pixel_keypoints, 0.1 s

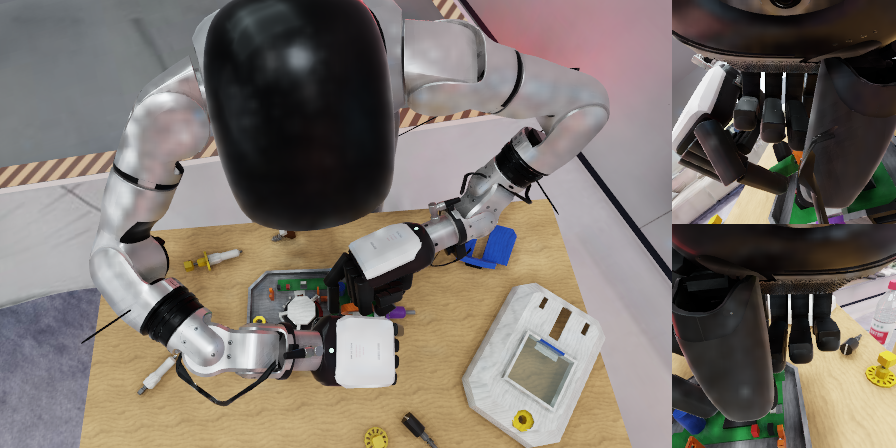R 40 175 646, -2 14 99, 100 -3 3, 26, tips 4 95 210, -10 167 199, -14 78 131, -32 80 122, -51 87 115. L 38 137 653, -20 64 74, 98 8 20, 59, tips -53 -78 190, -71 -190 183, -50 -79 119, -66 -79 108, -83 -84 96. Camera 895, 0 -40 -92

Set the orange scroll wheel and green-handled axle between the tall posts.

R534685484509666487543664488t500501500i500500500m500500500r500500500 L547560490552625493499623490t500500500i500500500r500500500l500500500
